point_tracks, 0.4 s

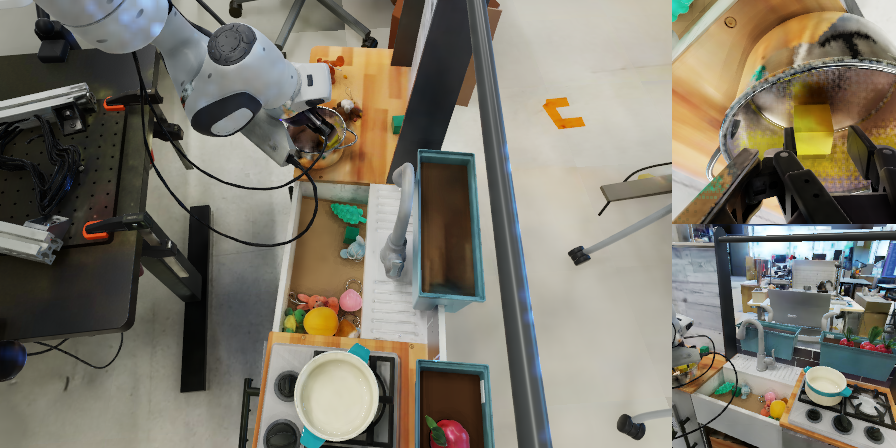R -30 -198 928, 34 16 92, -71 -60 37, 40. Camera 779, -1 -46 -89
0: (297.7, 107.5, 0.817)
1: (331.8, 138.0, 0.917)
2: (311.9, 123.3, 0.939)

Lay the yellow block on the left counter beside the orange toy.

0: (302.3, 112.1, 0.834)
1: (335.4, 142.1, 0.933)
2: (316.5, 127.2, 0.956)
